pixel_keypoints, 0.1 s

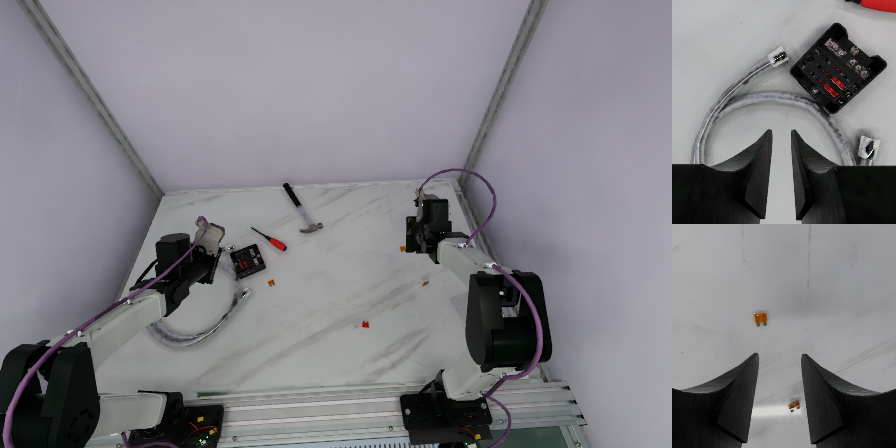R 243 56 908, 4 -10 99, 100 -2 -4, 43. L -349 112 858, 7 -25 97, 93 36 2, 20. Camera 842, -1 -62 -78

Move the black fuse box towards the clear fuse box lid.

R585516535565533523583529528 L366567507396568503389558511
